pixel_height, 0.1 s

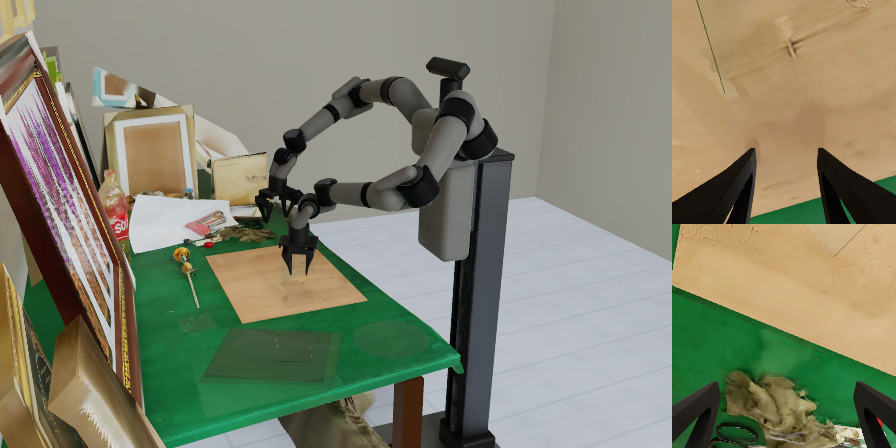R -189 714 2024, -7 100 2, -66 -3 -75, 83. L -101 752 1690, -2 100 0, 100 2 -5, 39. Camera 821, 0 34 94, 100 0 0

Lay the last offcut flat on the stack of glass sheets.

R268210104502518499502 L287265065500487499497
